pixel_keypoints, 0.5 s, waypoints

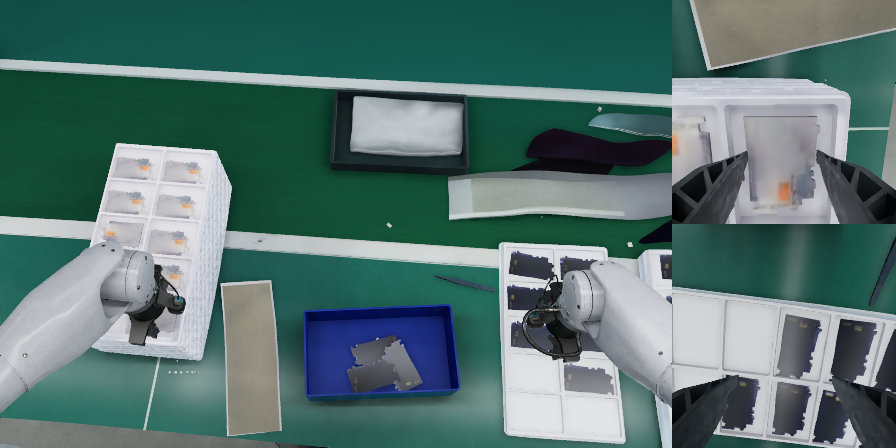R 405 206 1138, 1 38 93, -4 -92 38, 68. L -336 172 1121, -2 38 93, -10 92 -38, 51. Camera 1277, -1 -38 -93

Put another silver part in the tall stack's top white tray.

R727639494708699492703626495 L303611499317670497327603502
